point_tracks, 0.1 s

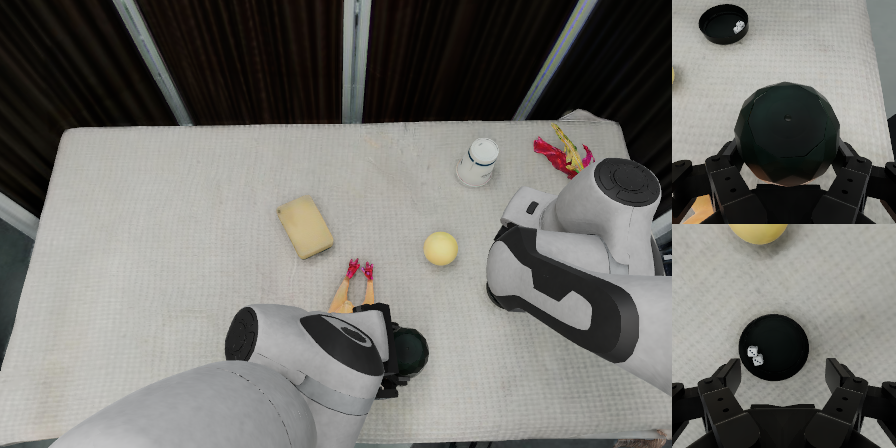R 322 81 836, 1 39 92, 57 -76 31, 71. L 99 209 787, 63 25 74, 10 91 -40, 69. Camera 886, 0 -40 -92
0: (552.4, 246.9, 0.726)
1: (512.5, 292.7, 0.822)
2: (536.7, 250.7, 0.851)
10: (352.6, 349.3, 0.699)
11: (402.0, 383.0, 0.770)
12: (393.7, 326.6, 0.805)

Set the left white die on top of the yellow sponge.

0: (555.1, 242.6, 0.725)
1: (515.1, 290.2, 0.820)
2: (537.6, 247.7, 0.850)
10: (363.0, 349.4, 0.739)
11: (406.2, 369.2, 0.819)
12: (402.0, 339.4, 0.838)
